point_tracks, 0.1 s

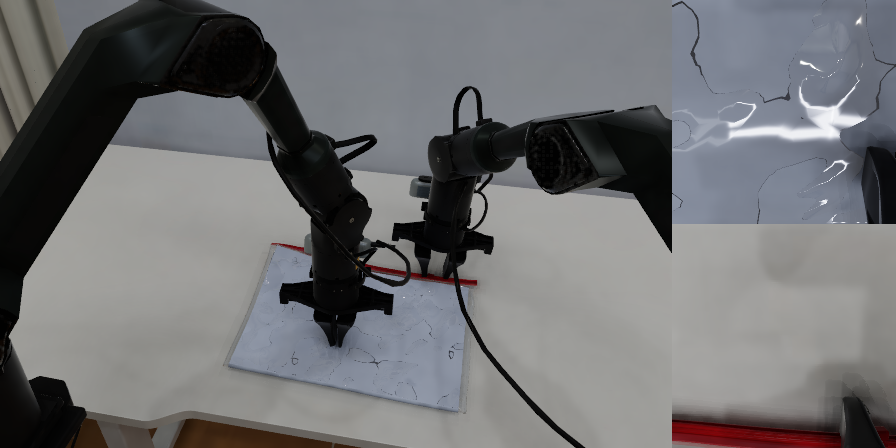R 154 70 910, -3 70 71, 99 13 -9, 24. L 1 150 797, 1 78 62, 99 10 -13, 0. Camera 635, 0 -78 -62
0: (448.2, 213.8, 0.824)
1: (421.4, 267.4, 0.912)
2: (449.9, 271.4, 0.908)
10: (336.3, 269.6, 0.722)
11: (344.1, 335.9, 0.795)
12: (329.5, 334.1, 0.798)

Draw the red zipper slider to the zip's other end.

0: (461.4, 225.0, 0.827)
1: (436.4, 281.6, 0.909)
2: (465.1, 284.9, 0.904)
10: (328.7, 277.7, 0.734)
11: (335.3, 343.2, 0.806)
12: (320.9, 341.3, 0.808)
